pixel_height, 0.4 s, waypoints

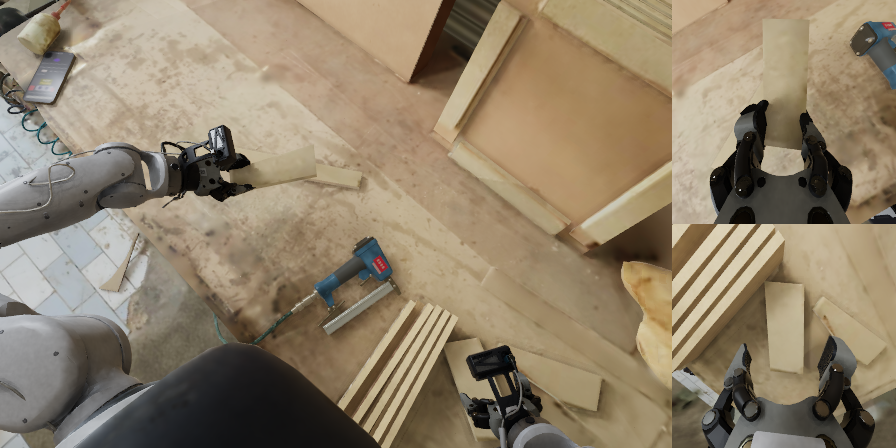R 279 813 -30, -5 90 43, 96 -7 26, 98. L -188 792 389, 77 57 28, 28 9 -96, 39. Camera 915, 0 94 34, 100 0 0

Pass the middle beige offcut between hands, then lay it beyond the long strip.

R489399067498504501501 L197149113500448500462
